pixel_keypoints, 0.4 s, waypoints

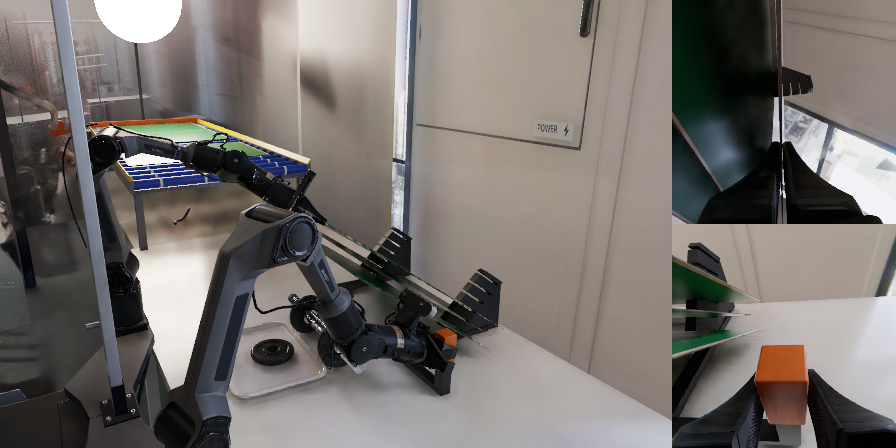R 202 230 990, 78 20 59, 52 30 -80, 31. L -35 -9 1175, 85 51 15, 51 -86 2, 2. Camera 610, 0 -96 -29

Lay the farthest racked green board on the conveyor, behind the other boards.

R562676500603679487611687513 L431438490480474490477484490
